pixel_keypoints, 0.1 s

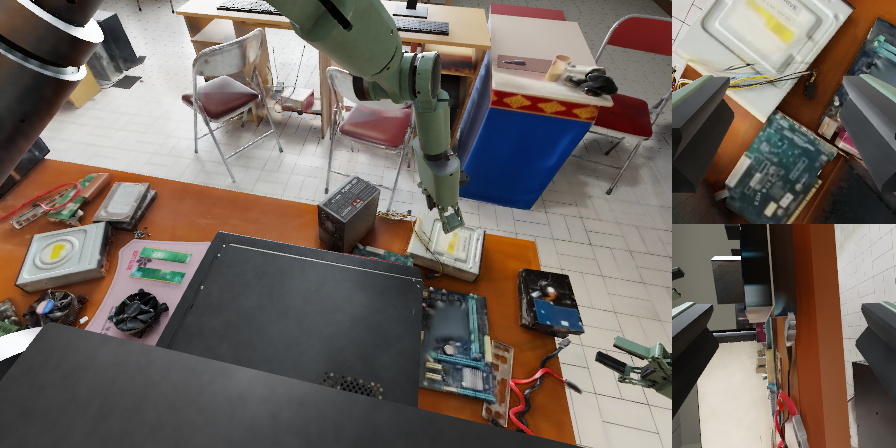R 577 267 680, -79 -37 48, 12 68 72, 66. L 218 -16 667, 31 51 80, 30 75 -59, 53. Base. Head 12 52. Camera 718, 1 -61 -79

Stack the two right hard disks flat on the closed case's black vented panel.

R843738500781673497759699503 L601436500612506503597472497 B506497511
